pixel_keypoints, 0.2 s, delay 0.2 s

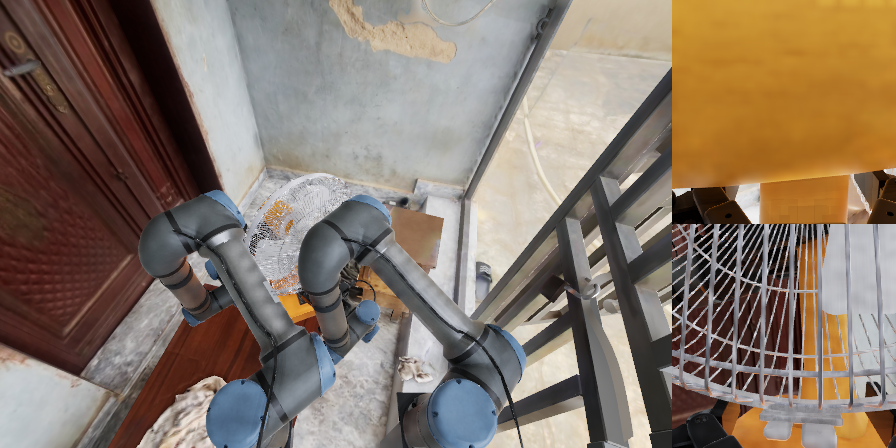R -108 191 1197, -73 -60 33, 67 -54 52, 82. L -164 5 1172, 84 -50 21, 52 63 -58, 78. Camera 1153, 0 -63 -77

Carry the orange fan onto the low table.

R493612503458595499477569501 L421535495456520501445498494
